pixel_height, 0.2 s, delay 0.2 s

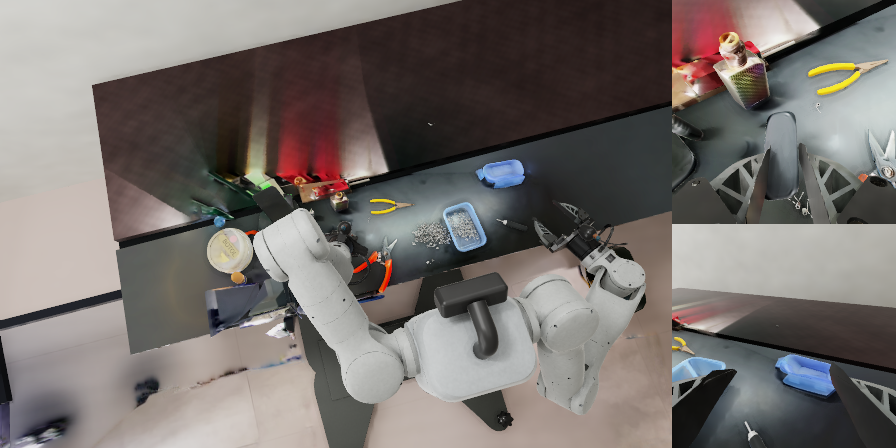R 588 1251 367, -55 26 79, 82 2 57, 82. L 25 1320 322, 16 82 56, 96 -1 -27, 24. Camera 1413, 0 97 25, 100 0 0

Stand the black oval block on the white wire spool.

L304234096508515501489
